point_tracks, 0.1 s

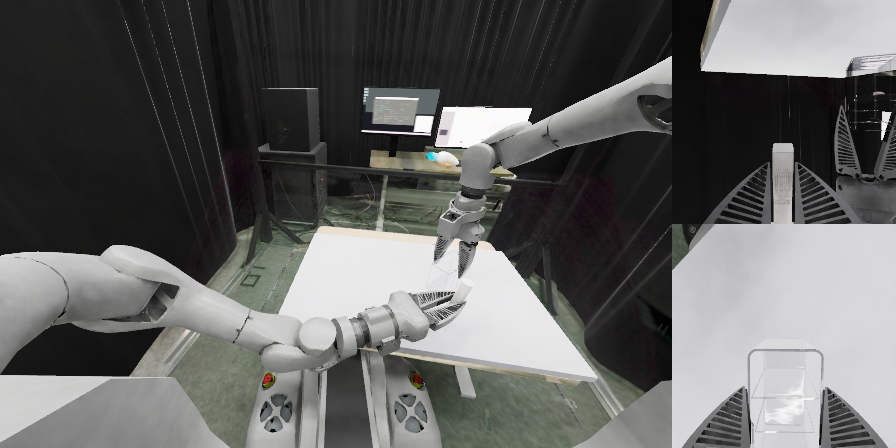R 349 133 710, 0 87 50, -58 -40 71, 71. L 281 180 537, 94 -16 29, -33 -50 80, 20. Base. Camera 570, 0 -87 -50
0: (459.1, 234.0, 0.650)
1: (463.0, 275.1, 0.678)
2: (435.7, 259.3, 0.742)
10: (412.4, 314.9, 0.502)
11: (449.7, 294.6, 0.553)
12: (462.3, 307.6, 0.521)
base: (0.000, 0.000, 0.000)

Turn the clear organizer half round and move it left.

0: (455.5, 233.3, 0.651)
1: (457.6, 272.0, 0.687)
2: (433.8, 260.6, 0.733)
10: (412.5, 314.9, 0.502)
11: (451.5, 296.4, 0.548)
12: (460.4, 305.5, 0.526)
